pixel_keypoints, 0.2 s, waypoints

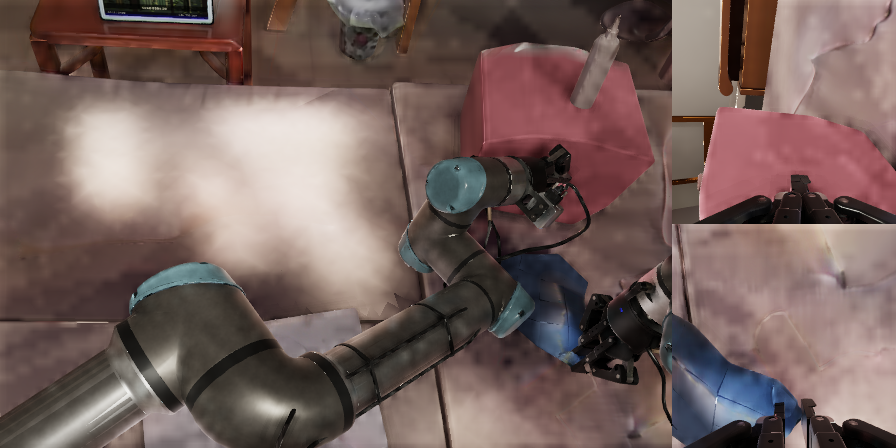R 354 197 850, -25 58 77, 0 80 -60, 17. L 391 -82 1012, 75 -9 65, -43 68 59, 0. Camera 868, 11 -59 -80

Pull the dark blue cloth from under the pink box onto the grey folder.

R807646473749692470752713482 L687434500720437502729422499
